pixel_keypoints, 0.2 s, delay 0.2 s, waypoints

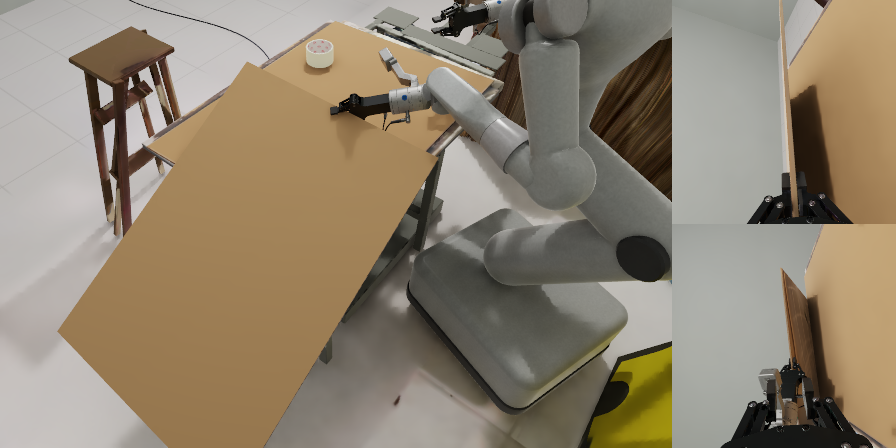R 276 -538 1374, -95 28 -12, 8 62 78, 24. L -1 -269 1224, -96 11 24, 27 31 91, 5. Camera 913, 0 -64 -77

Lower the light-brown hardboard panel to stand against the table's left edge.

R642188500602190498601216502 L543319491496335490494330495
